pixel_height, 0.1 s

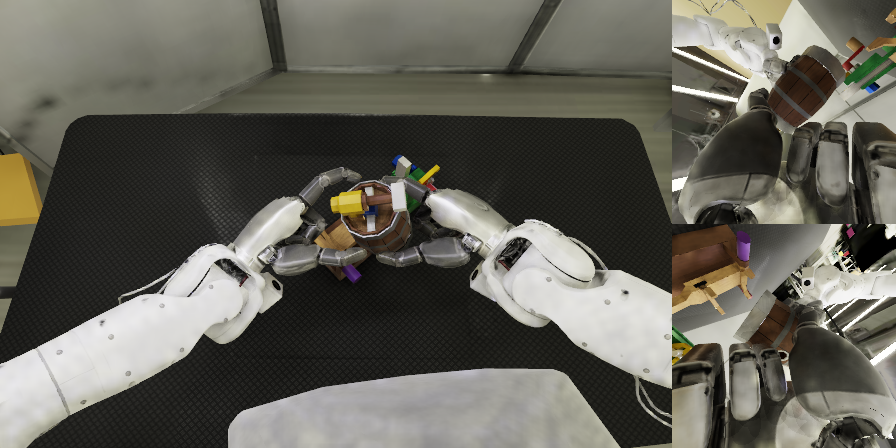R 72 610 280, -85 53 2, 5 12 -99, 82, tips -53 -51 202, -51 -148 201, -18 -77 99, 1 -78 93, 19 -85 82. L 24 581 276, 98 21 7, -4 -13 99, 92, tips -63 48 198, -64 156 197, -21 74 101, -1 77 95, 18 83 84. Camera 786, 0 91 42, 100 0 0

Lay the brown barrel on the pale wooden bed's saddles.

R386228176500500500457t500500500i500499500 L351222206500500500503t500500500i500500500l500500500
